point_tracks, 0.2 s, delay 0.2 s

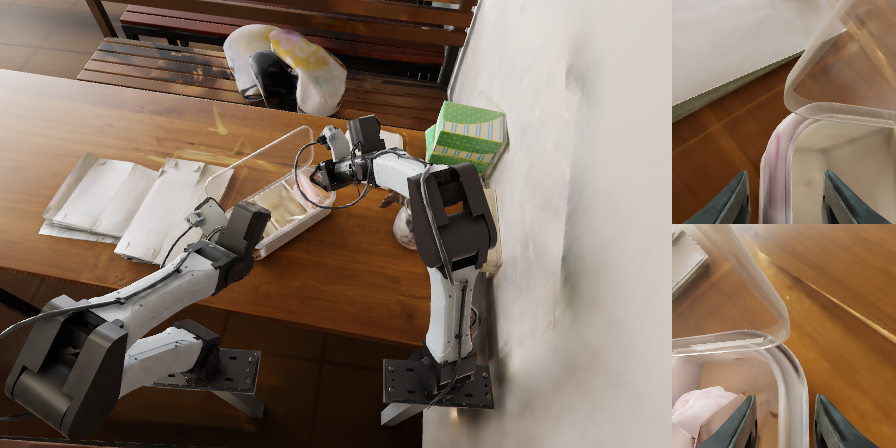R -40 -114 948, -66 3 75, 70 -34 63, 33. L -223 17 860, -28 -26 92, 73 -68 3, 41. Camera 823, 3 -52 -86
0: (354.4, 169.5, 0.859)
1: (311.2, 179.1, 0.931)
2: (327.1, 173.2, 0.965)
10: (235.3, 249.3, 0.749)
11: (243.3, 222.0, 0.861)
12: (222.3, 241.3, 0.859)

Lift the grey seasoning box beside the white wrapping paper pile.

0: (354.8, 169.5, 0.860)
1: (312.5, 178.9, 0.935)
2: (328.6, 173.4, 0.967)
10: (234.9, 250.8, 0.752)
11: (242.9, 224.5, 0.865)
12: (221.9, 243.3, 0.862)
